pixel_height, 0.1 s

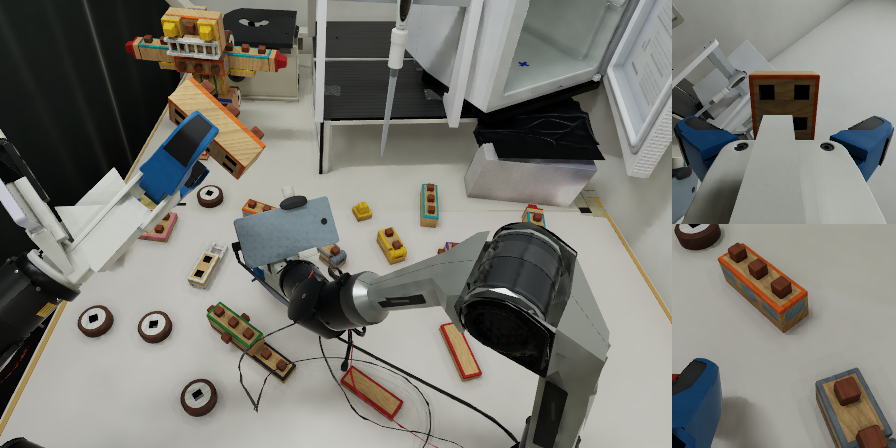R -92 655 506, -37 54 76, 91 5 41, 17. L -114 302 379, 59 -33 74, 27 -78 -56, 59. Camera 705, 4 75 66, 100 -5 0

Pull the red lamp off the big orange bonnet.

R266252046506499498483 L210137402500500500459
